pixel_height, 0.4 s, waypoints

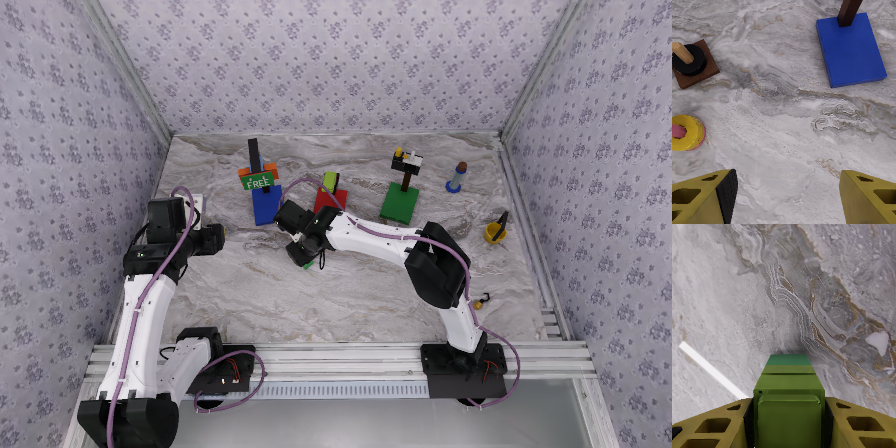R -89 880 430, -24 94 26, 73 0 68, 31. L -315 757 418, -2 77 64, 100 0 3, 53. Camera 957, -1 86 50, 100 1 0

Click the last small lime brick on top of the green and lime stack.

R308256060496500495489 L204233199500500500501
